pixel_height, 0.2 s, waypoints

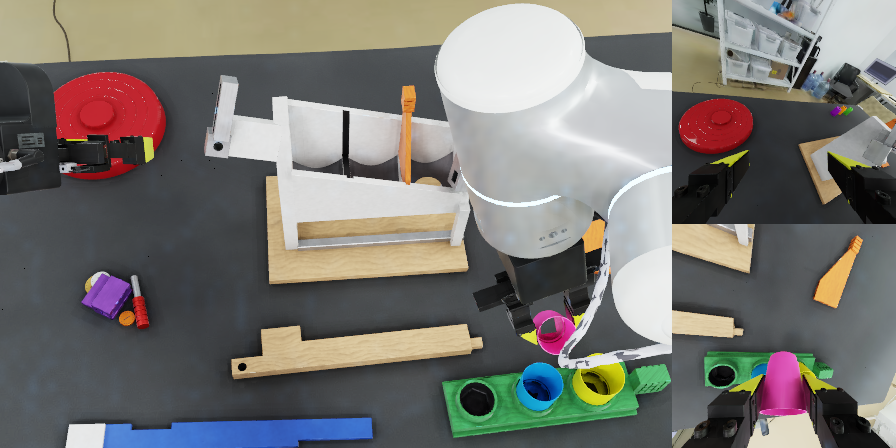R 223 726 319, 29 95 -13, 94 -25 25, 38. L -240 658 493, 47 67 58, 88 -38 -27, 85. Camera 842, 0 85 52, 100 0 0

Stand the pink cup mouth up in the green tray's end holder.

R523337119476484503488
